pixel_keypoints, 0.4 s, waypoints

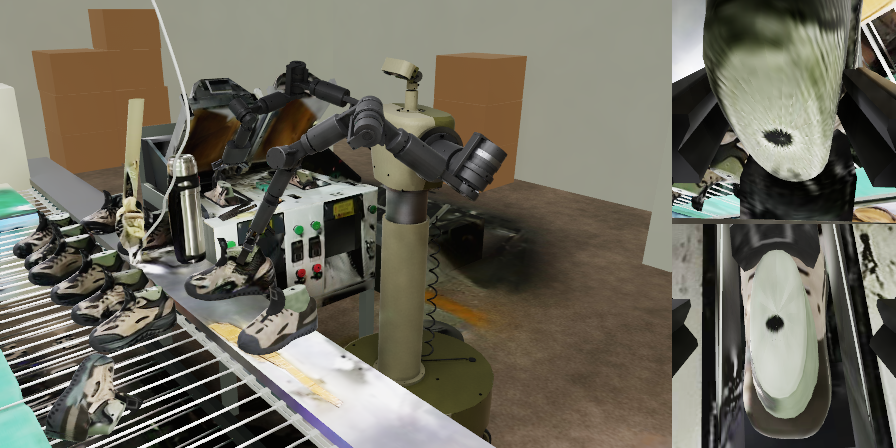R -453 -203 2454, -39 54 75, 84 -13 52, 77. L -277 92 1754, -46 82 34, 0 39 -92, 49. Camera 897, 0 -94 -34

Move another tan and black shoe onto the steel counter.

R399400500382429501401426499 L428523510409564537413557514
